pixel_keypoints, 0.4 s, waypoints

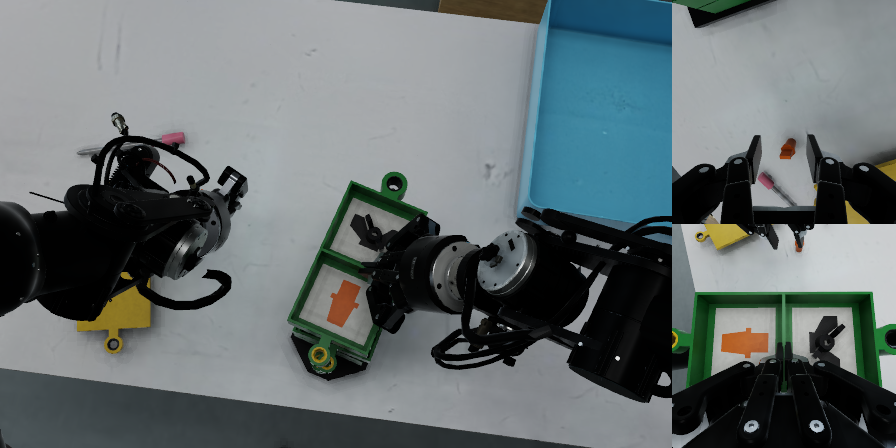R 40 54 847, -46 4 89, 41 -88 25, 4. L -143 -6 956, 9 -5 100, -56 83 9, 44. Camera 1019, 0 -25 -97

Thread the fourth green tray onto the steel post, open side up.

R596570498532578499539556498 L361489537346487528391446534
